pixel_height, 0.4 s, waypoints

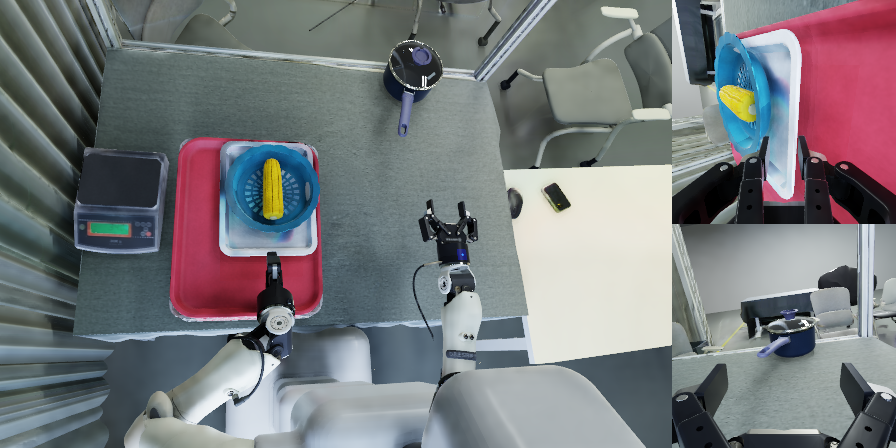R 469 958 372, -7 1 100, 99 14 6, 88. L 47 980 204, -5 60 80, 6 80 -60, 31. Camera 1140, 19 94 29, 98 -19 0

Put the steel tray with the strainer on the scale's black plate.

L272261134500501502499
